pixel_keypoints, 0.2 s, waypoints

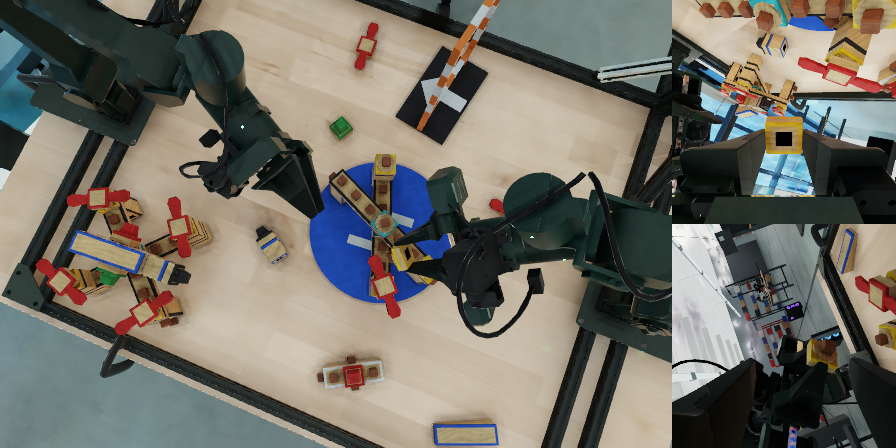R -27 -23 539, 62 78 4, 14 -16 98, 49. L 92 38 562, -83 16 53, 32 92 22, 31. Camera 766, -1 -15 -99

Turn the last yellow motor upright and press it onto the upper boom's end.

R420363499475484494486472503 L632511508536553465529508471
